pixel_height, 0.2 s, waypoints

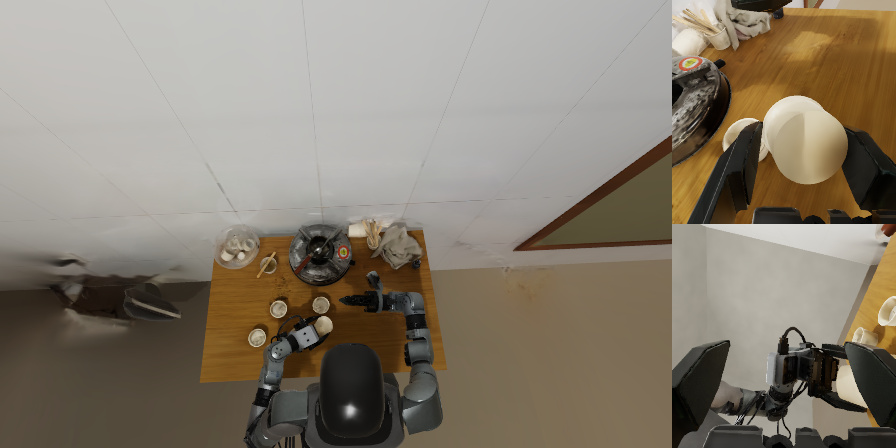R 19 966 203, -98 -18 1, -18 97 18, 81. L -50 1059 142, 75 47 47, 44 18 -88, 52. Camera 1166, -1 91 42, 100 1 0

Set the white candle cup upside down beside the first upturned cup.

R346300199501501498501 L321328091485501517476
